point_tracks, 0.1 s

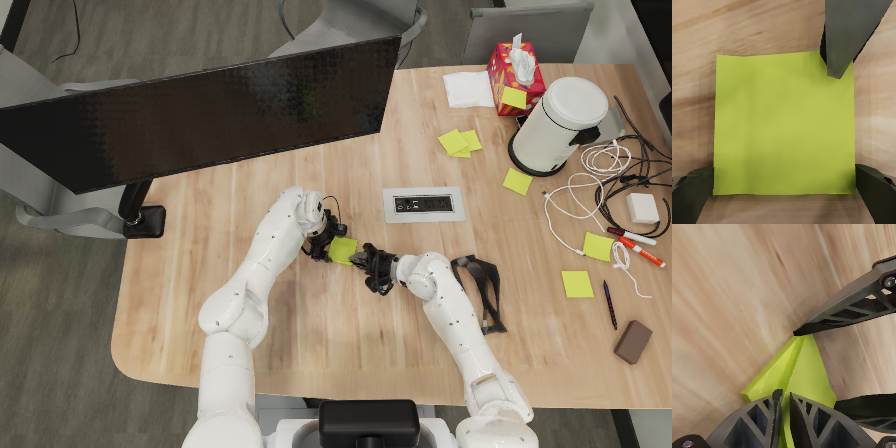R 51 97 1208, -72 -9 69, -42 -73 -53, 4. L -14 67 1233, 30 45 84, -21 89 -40, 75. Camera 1164, 1 -42 -91
0: (388.0, 264.5, 1.125)
1: (355.7, 260.9, 1.214)
2: (352.4, 255.2, 1.202)
10: (317.1, 228.6, 1.132)
11: (327.5, 262.1, 1.214)
12: (334.6, 232.4, 1.252)

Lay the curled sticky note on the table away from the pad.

0: (389.6, 264.4, 1.121)
1: (356.9, 260.3, 1.209)
2: (354.0, 255.4, 1.198)
10: (317.1, 229.0, 1.133)
11: (327.7, 261.8, 1.215)
12: (334.5, 233.4, 1.251)
